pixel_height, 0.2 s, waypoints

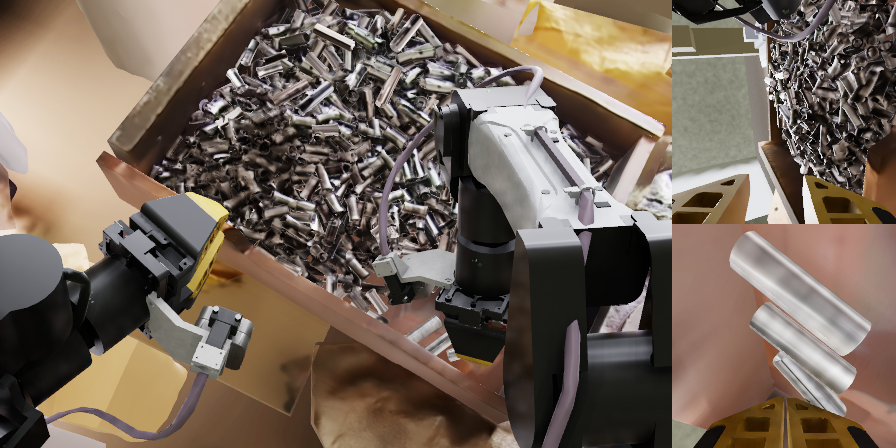R 141 703 147, 3 78 -63, 44 56 71, 0. L -102 552 220, 63 34 70, -23 94 -25, 27. Camera 702, 0 93 37, 100 0 0

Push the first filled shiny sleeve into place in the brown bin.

R482342035516504504513 L211228149500500500501
